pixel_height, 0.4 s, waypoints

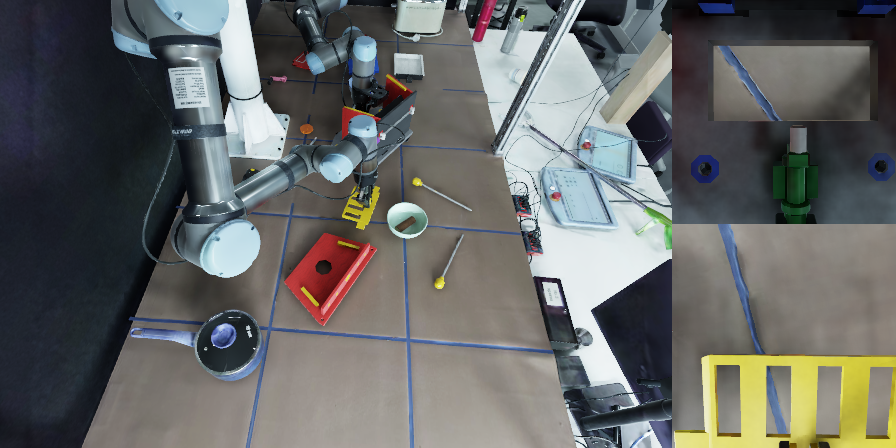R 115 941 742, 13 99 -5, 34 0 94, 22. L 104 945 1147, 0 100 -3, -66 -2 -75, 15. Camera 1024, 1 82 57, 100 -1 0

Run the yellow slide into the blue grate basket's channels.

R368202083500500500478 L360123078500500500519
